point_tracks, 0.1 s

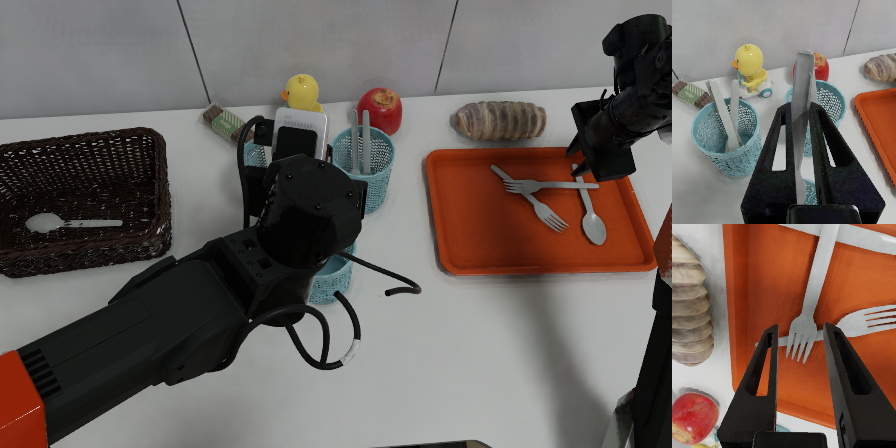R 349 -91 720, -3 28 96, 17 95 -27, 26. L -17 -74 514, 16 -66 74, 99 15 -9, 9. Camera 661, 0 -49 -87
0: (623.2, 122.9, 0.605)
1: (570.4, 147.8, 0.726)
2: (579.8, 176.2, 0.714)
10: (293.7, 229.2, 0.425)
11: (333.7, 154.6, 0.512)
12: (305.9, 150.8, 0.515)

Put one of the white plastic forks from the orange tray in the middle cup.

0: (634.0, 129.6, 0.641)
1: (581.6, 159.3, 0.761)
2: (588.2, 186.1, 0.744)
10: (292.1, 230.0, 0.424)
11: (328.2, 153.8, 0.511)
12: (309.3, 151.1, 0.512)
